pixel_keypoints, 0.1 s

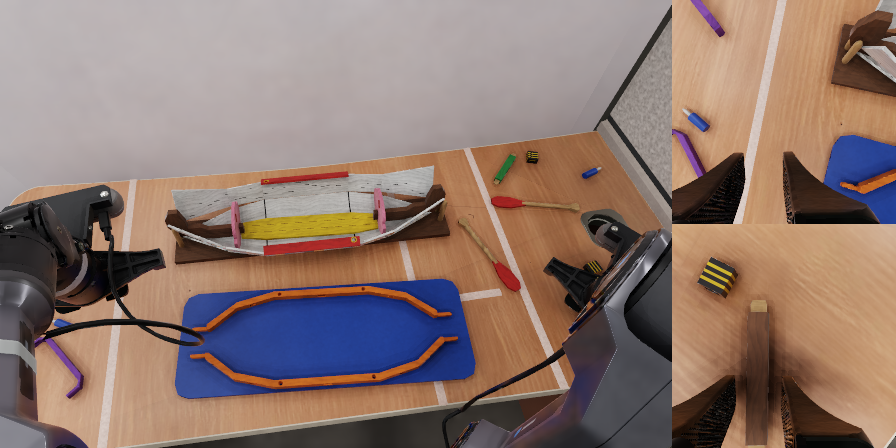R 367 126 674, 22 34 91, 72 57 -39, 30. L -287 79 581, -16 28 95, 93 -26 24, 24. Camera 646, 0 -56 -83

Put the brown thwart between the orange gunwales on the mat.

R780602515737608514771643512
